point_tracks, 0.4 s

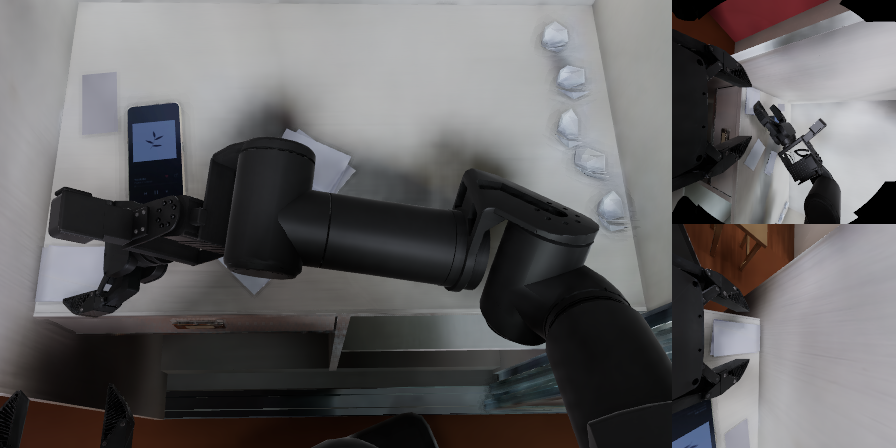R -332 49 802, -79 22 57, -3 -94 33, 89. L -286 174 679, -9 -79 60, 100 -6 6, 92. Camera 846, 3 -33 -94
0: (130.9, 242.8, 0.733)
1: (69.5, 305.0, 0.784)
2: (78.4, 221.8, 0.820)
10: (48.8, 504.5, 0.607)
11: (122.8, 381.8, 0.682)
12: (16.3, 390.0, 0.676)

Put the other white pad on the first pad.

0: (169.9, 231.0, 0.729)
1: (108.4, 287.4, 0.790)
2: (126.4, 205.6, 0.827)
10: (48.7, 504.3, 0.607)
11: (122.8, 381.5, 0.682)
12: (16.1, 389.9, 0.676)
